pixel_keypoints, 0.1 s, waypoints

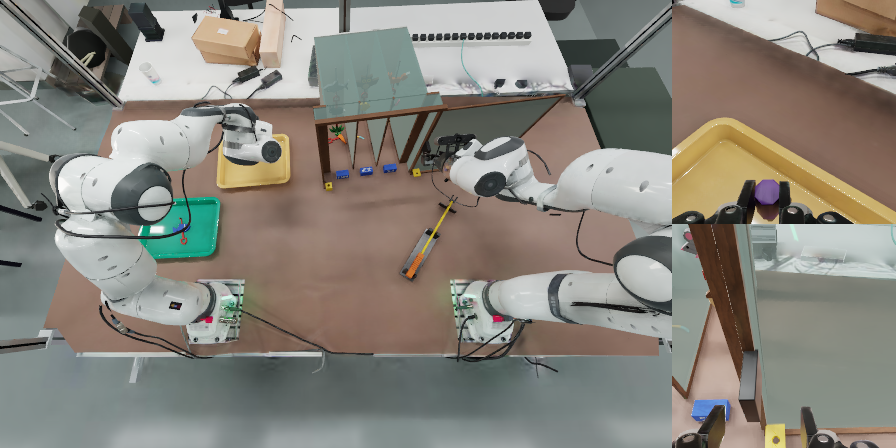R 361 -255 944, -7 -45 89, 99 -12 2, 53. L -371 -355 1092, -48 -36 80, 76 -62 18, 17. Camera 1051, -2 -32 -95

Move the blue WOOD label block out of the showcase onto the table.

R593416527567408525592403525 L421382501416375499413378502
